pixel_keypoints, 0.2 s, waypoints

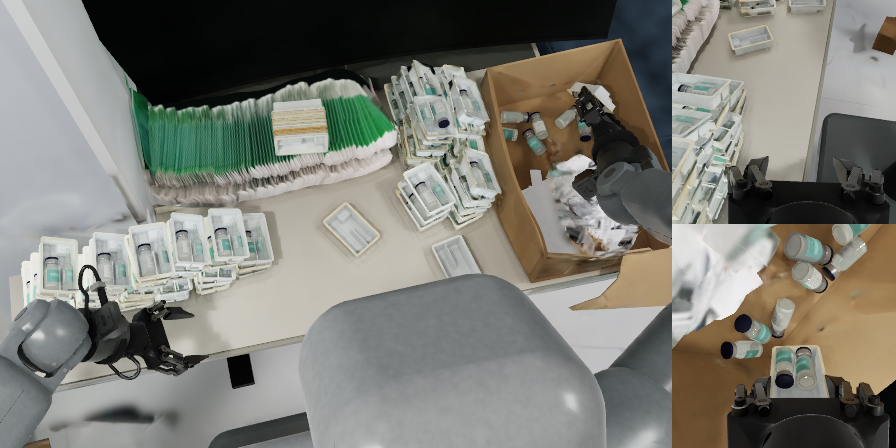R 484 -234 1464, 9 -61 79, -74 -57 -35, 60. L -226 184 1271, 56 9 83, 39 85 -35, 74. Camera 1350, 0 -39 -92

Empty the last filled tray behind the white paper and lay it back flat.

R763354500768314493735292503 L306671500373709499353627501
